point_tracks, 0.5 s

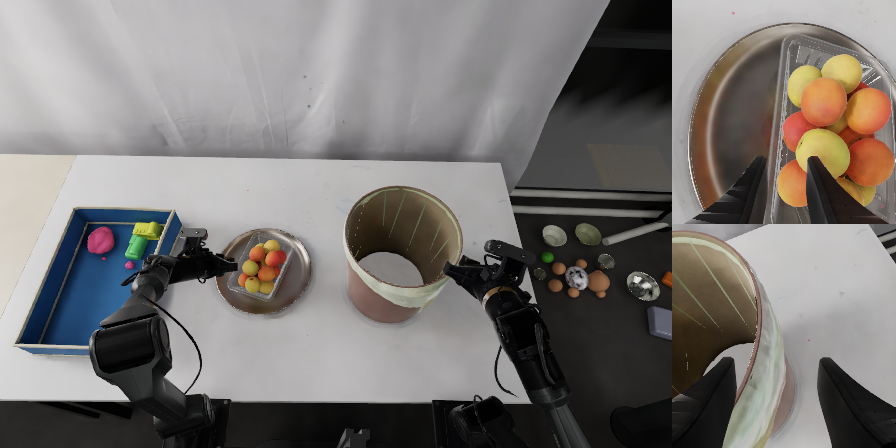R 276 84 810, 2 -32 95, 93 36 10, 45. L -281 96 1048, 40 -1 92, 92 2 -40, 22. Camera 1051, 3 -52 -85
0: (497.1, 296.7, 0.696)
1: (461.2, 261.0, 0.807)
2: (490.8, 272.5, 0.813)
10: (191.7, 267.0, 0.938)
11: (232.3, 262.2, 1.040)
12: (219.1, 261.4, 1.057)

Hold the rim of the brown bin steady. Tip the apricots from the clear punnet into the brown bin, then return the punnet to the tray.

0: (488.7, 283.3, 0.702)
1: (455.2, 252.4, 0.815)
2: (483.7, 264.9, 0.819)
10: (191.7, 260.8, 0.967)
11: (234.1, 257.3, 1.061)
12: (222.3, 256.3, 1.081)
